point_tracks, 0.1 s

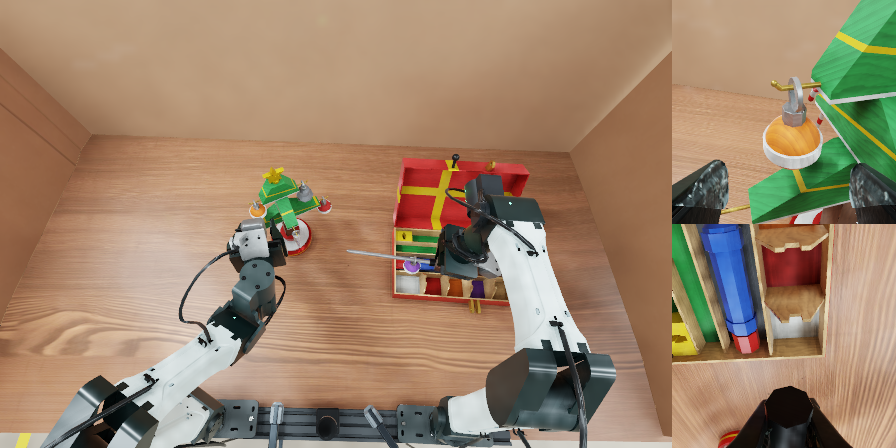R 225 86 734, -21 41 89, -15 88 -44, 17. L -168 5 725, -16 -81 57, 99 -16 6, 54. Camera 862, -1 -45 -89
0: (470.9, 244.1, 0.628)
1: (439.8, 255.9, 0.742)
2: (439.5, 271.7, 0.726)
10: (259.5, 276.4, 0.657)
11: (274.7, 223.6, 0.727)
12: (240.2, 229.1, 0.723)

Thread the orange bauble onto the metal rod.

0: (471.0, 244.0, 0.628)
1: (439.7, 259.3, 0.739)
2: (439.6, 267.9, 0.730)
10: (259.5, 260.3, 0.678)
11: (273.6, 210.9, 0.749)
12: (242.2, 215.6, 0.745)
